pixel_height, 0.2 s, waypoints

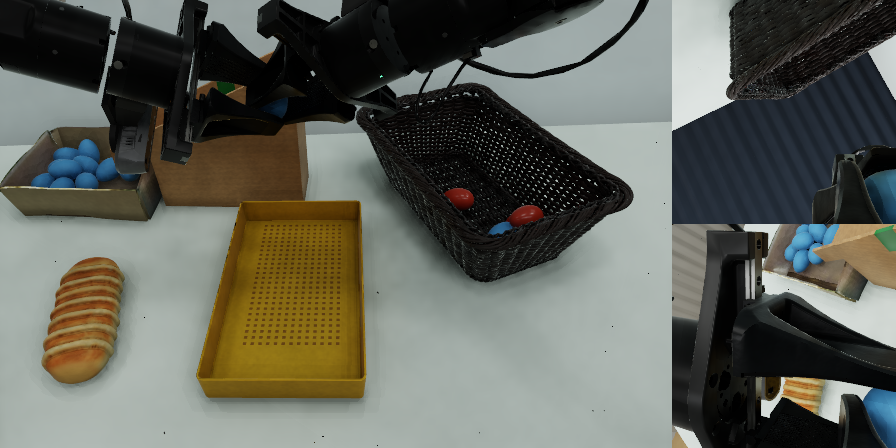R -59 201 387, -79 55 28, 62 69 37, 25. L -64 204 390, 86 45 23, 0 -46 89, 37. Camera 416, -2 66 75, 100 2 0

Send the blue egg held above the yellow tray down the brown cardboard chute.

R272101216500500500529 L267104211500500500463
